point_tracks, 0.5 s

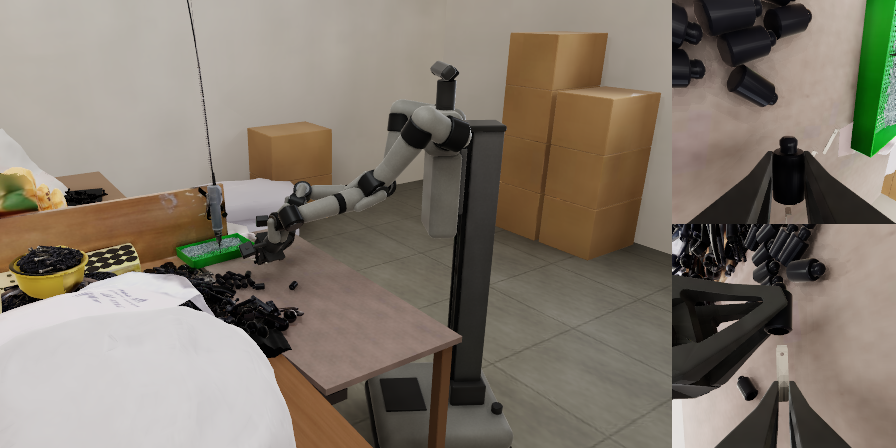R -196 91 1952, -31 80 -51, -13 50 86, 6. L -247 116 1917, -48 54 69, -43 -83 35, 19. Base. Camera 822, 0 -94 -34
0: (289.5, 222.6, 2.013)
1: (276.9, 249.7, 1.940)
2: (276.6, 253.4, 1.963)
10: (274.9, 240.5, 1.834)
11: (257.5, 254.8, 1.924)
12: (262.2, 265.0, 1.910)
base: (0.000, 0.000, 0.000)

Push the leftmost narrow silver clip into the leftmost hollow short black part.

0: (288.8, 223.6, 2.011)
1: (276.2, 251.1, 1.940)
2: (275.9, 254.2, 1.959)
10: (274.8, 240.2, 1.835)
11: (258.6, 257.0, 1.921)
12: (261.0, 262.2, 1.914)
base: (0.000, 0.000, 0.001)
